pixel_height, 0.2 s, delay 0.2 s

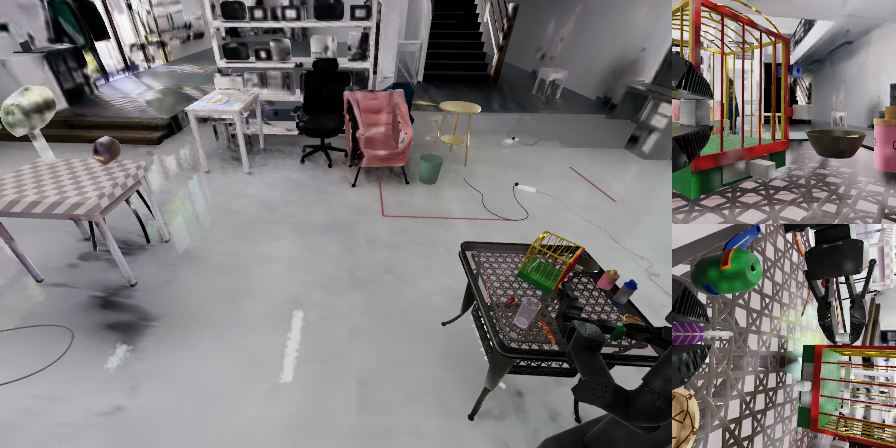R 1124 1037 727, -71 38 60, 65 0 76, 17. L 944 969 884, 35 0 94, 0 100 0, 22. Camera 1055, 0 59 81, 100 0 0

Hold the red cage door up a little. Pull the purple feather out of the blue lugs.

R627330018500500500522 L563287086500500500478
